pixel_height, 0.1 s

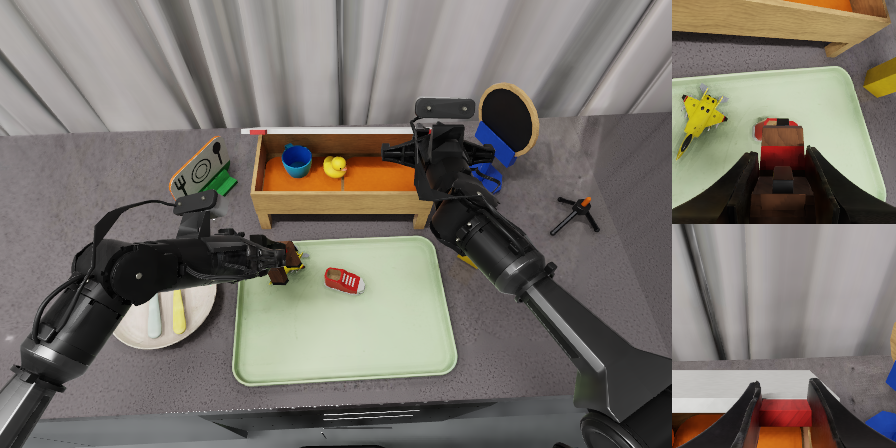R 144 480 471, 0 34 94, 100 0 0, 24. L -97 529 275, 53 72 45, 85 -48 -23, 24. Camera 722, -1 85 53, 100 1 0

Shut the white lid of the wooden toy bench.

R428155212495501500495 L271256192500500500494
